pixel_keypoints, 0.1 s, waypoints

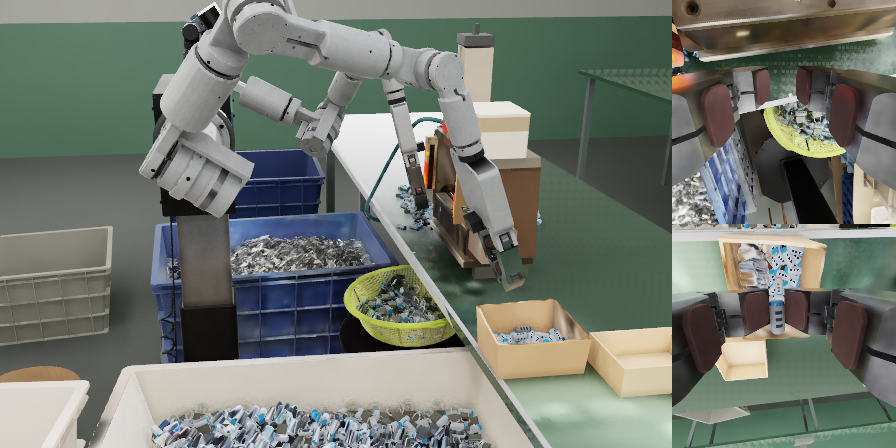R 338 113 1437, 34 83 45, -14 -42 89, 17. L 233 -52 2007, 25 95 19, -5 21 -98, 40. Camera 769, 0 -94 -34

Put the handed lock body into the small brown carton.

R658585528675662529670650525 L575408501586475502584470498
